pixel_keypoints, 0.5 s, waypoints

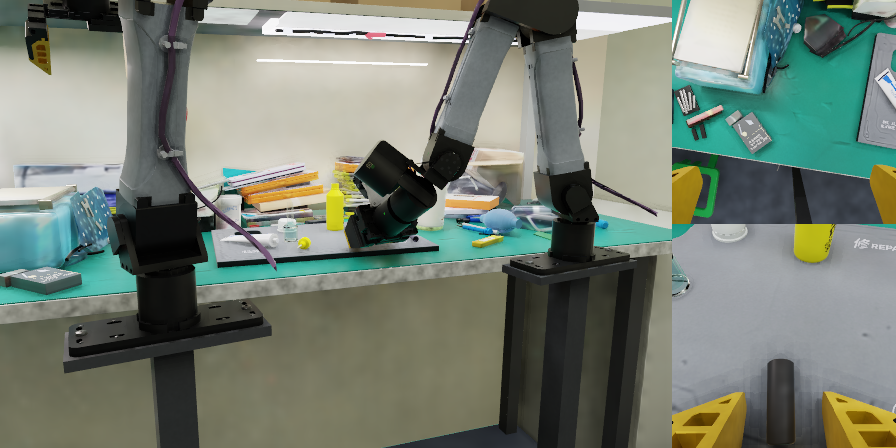R 53 27 968, -42 40 82, 86 -11 50, 39. L -349 -222 753, -22 78 58, 89 -8 44, 93. Camera 238, -1 -98 -19

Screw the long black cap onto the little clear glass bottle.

R561480502512525498541519502
